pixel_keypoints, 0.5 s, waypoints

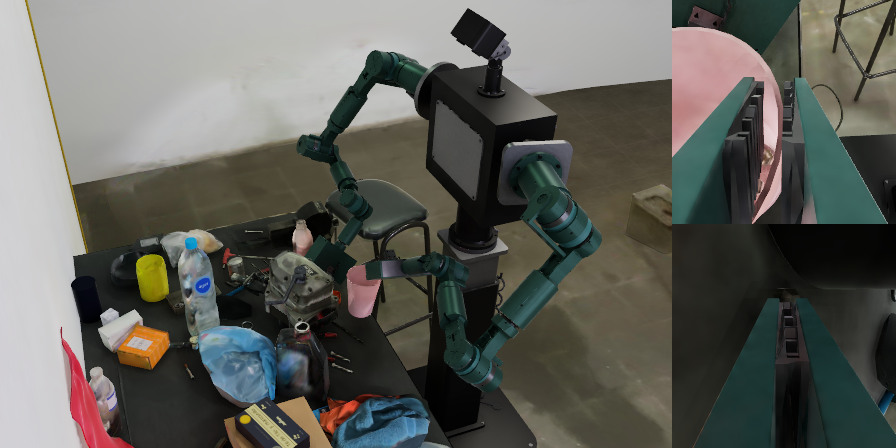R -85 205 2118, -57 82 -4, -57 -43 -70, 0. L 117 134 1977, -38 15 91, 92 -4 39, 8. Camera 1391, 0 -83 -56

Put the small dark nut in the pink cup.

R487556495466608494462605494 L563567500546572499539573501
